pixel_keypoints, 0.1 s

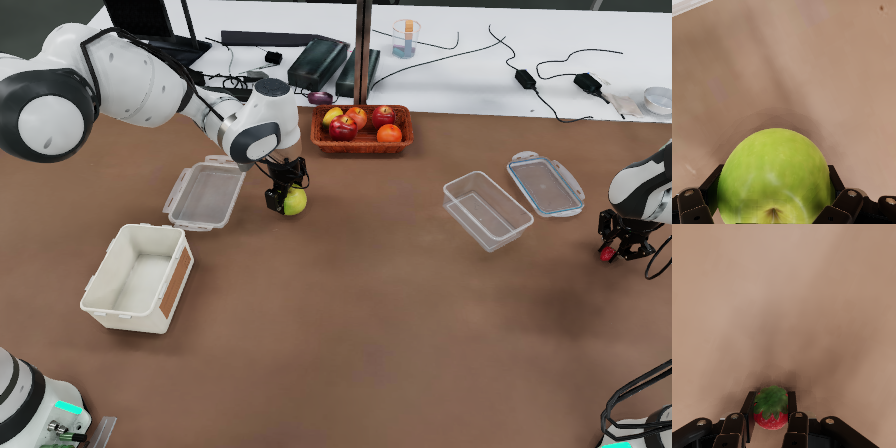R 654 69 1029, 0 64 77, 40 71 -59, 29. L -120 -60 1125, 2 58 82, 48 -72 50, 81. Camera 863, 0 -63 -78

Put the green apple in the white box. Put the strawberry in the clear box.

R798495500768539492774547509 L449419500461454491448478509
